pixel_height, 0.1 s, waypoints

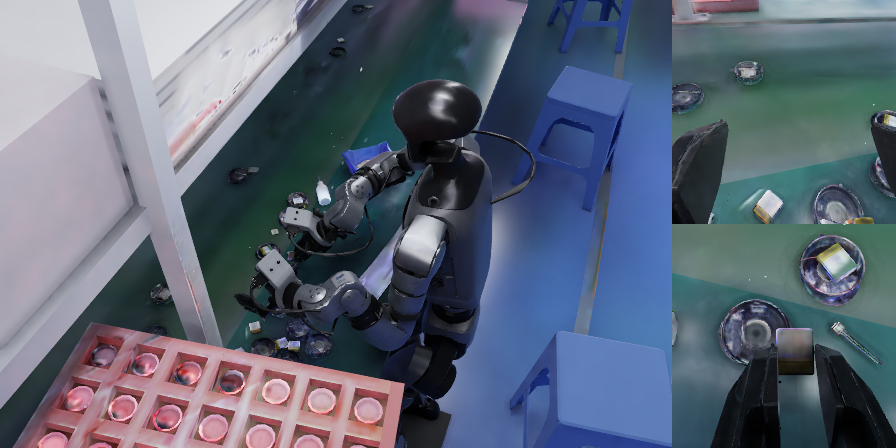R -87 1005 924, -62 78 8, 12 0 99, 20. L -159 916 770, -76 32 57, 58 -8 81, 80. Camera 1047, 0 70 71, 100 0 0

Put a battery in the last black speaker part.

R292258046499494501480 L253282132500500500500
